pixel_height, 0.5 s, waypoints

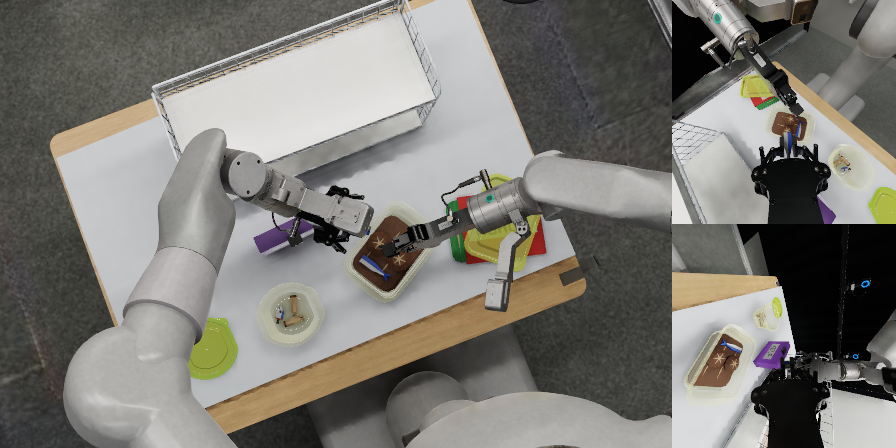R 87 1202 56, -85 40 -34, -43 -90 3, 8. L 32 1212 92, 67 71 -22, -32 0 -95, 14. Camera 1378, 0 100 8, 100 0 0

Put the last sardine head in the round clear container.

R385289166537478492492 L356226166501499501486
